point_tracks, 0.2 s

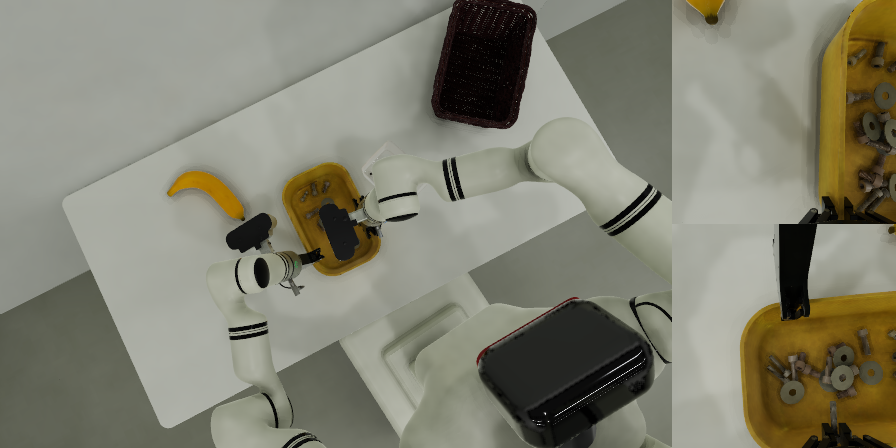R 55 -8 923, -11 12 99, -37 -93 7, 9. L -52 81 954, 28 1 96, 85 -47 -25, 9. Camera 1007, 0 -10 -99
0: (371.7, 212.6, 0.805)
1: (363.8, 226.6, 0.922)
2: (358.9, 214.3, 0.924)
10: (292.5, 264.4, 0.839)
11: (318.3, 257.2, 0.951)
12: (307.6, 262.9, 0.958)

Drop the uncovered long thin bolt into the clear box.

0: (371.5, 212.4, 0.801)
1: (362.8, 224.6, 0.919)
2: (359.3, 216.0, 0.920)
10: (292.3, 264.4, 0.839)
11: (317.5, 257.6, 0.951)
12: (308.3, 262.5, 0.957)
